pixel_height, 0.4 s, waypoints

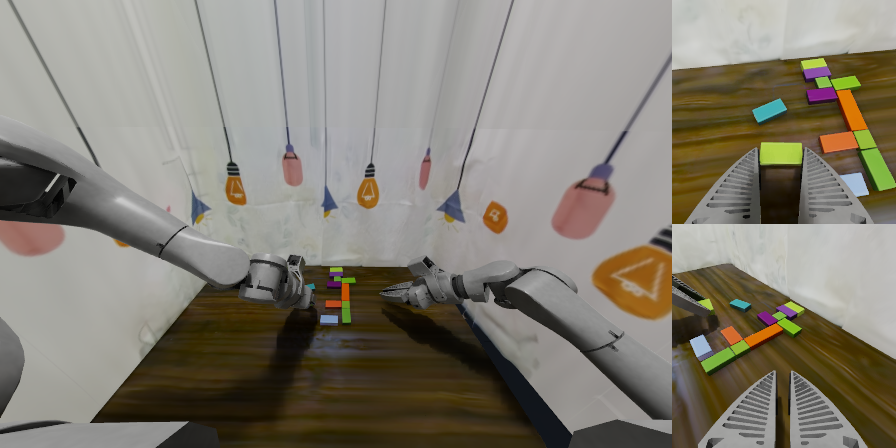R 173 515 486, -57 64 51, 66 0 75, 15. L -104 530 470, 9 82 56, 99 0 -15, 54. Base. Camera 585, 0 45 89, 100 0 0

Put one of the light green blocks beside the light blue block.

R386293069500500500502 L305305051500496500490 B499501500
